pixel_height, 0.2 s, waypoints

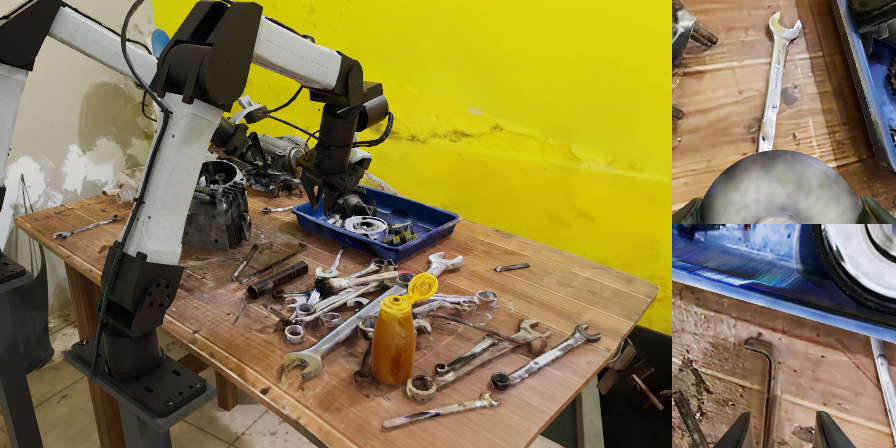R -22 371 955, -16 94 29, 83 29 -48, 24. L -162 357 1147, 65 73 19, 54 -27 -80, 58. Camera 463, 0 39 92, 100 -1 0

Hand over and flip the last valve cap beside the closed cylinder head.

R334227072485469473499 L246189045512511537488
